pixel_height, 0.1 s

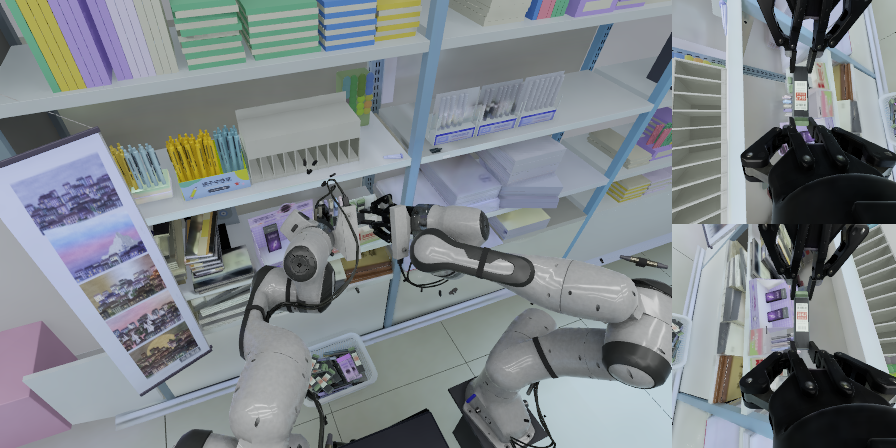R 82 800 838, -77 39 51, -10 -86 51, 29. L -23 790 804, 15 50 85, 11 85 -52, 29. Camera 1011, 0 70 71, 100 0 0

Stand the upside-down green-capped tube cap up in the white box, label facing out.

R365217211500500500476 L329223220500500500472
